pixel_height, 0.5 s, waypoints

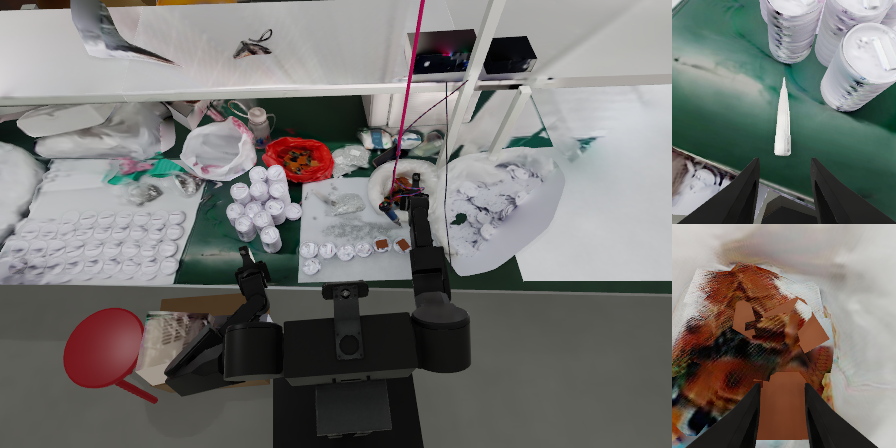R 276 1320 835, 4 78 63, 100 0 -7, 31. L -295 1259 525, -22 74 64, 94 -1 34, 37. Camera 1351, -1 88 48, 100 1 0

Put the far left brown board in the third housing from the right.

R411197042502500500496 L253268092500500500501
